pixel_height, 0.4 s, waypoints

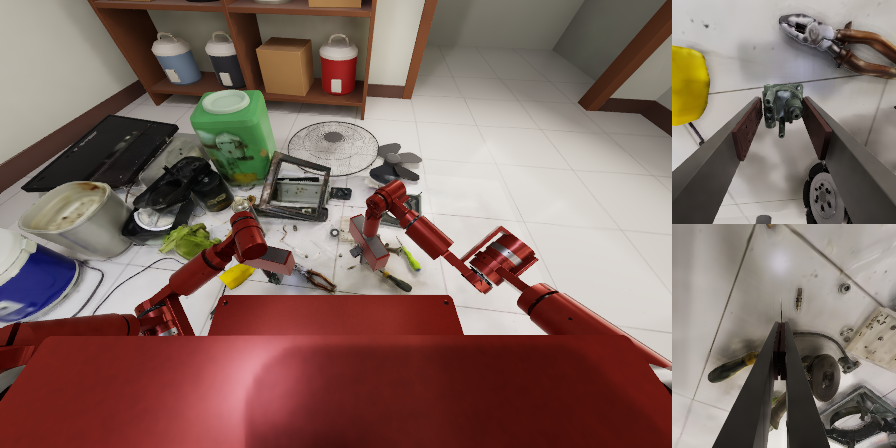R 98 697 341, 0 100 -1, -42 1 91, 0. L -202 680 279, 0 100 0, 97 0 -25, 38. Base. Camera 780, 0 81 59, 100 0 0

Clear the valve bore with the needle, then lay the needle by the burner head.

R362250169481549512499 L273259191494498465462
